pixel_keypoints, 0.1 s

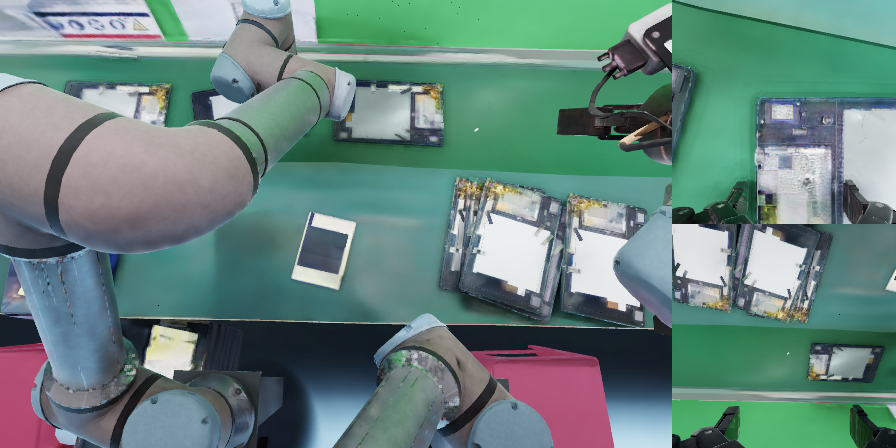R 309 -116 510, 2 -22 98, -100 -2 2, 88. L -110 -268 990, 0 29 96, -98 19 -5, 77. Camera 878, 0 -29 -96

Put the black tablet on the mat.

L446273502429330501474317502
